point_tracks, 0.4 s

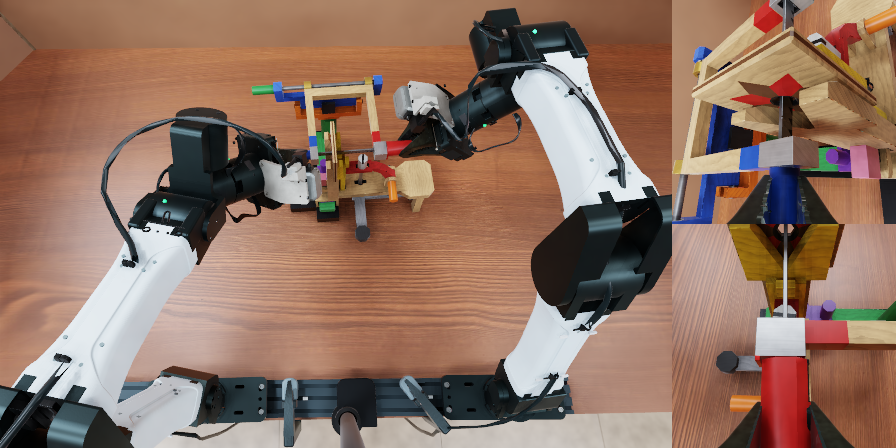R 111 -122 655, -69 31 66, -10 -93 35, 21. L -56 -104 643, 65 -36 67, 6 90 43, 13. Camera 787, 0 -31 -95
0: (474.7, 109.0, 0.577)
1: (408.0, 158.3, 0.648)
2: (403.9, 135.5, 0.662)
10: (237.2, 179.2, 0.563)
11: (300.7, 167.4, 0.651)
12: (298.6, 146.5, 0.636)

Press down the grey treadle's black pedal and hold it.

0: (474.8, 108.5, 0.576)
1: (409.1, 164.0, 0.643)
2: (402.9, 128.8, 0.666)
10: (237.1, 179.7, 0.565)
11: (301.1, 174.6, 0.657)
12: (297.7, 139.9, 0.633)
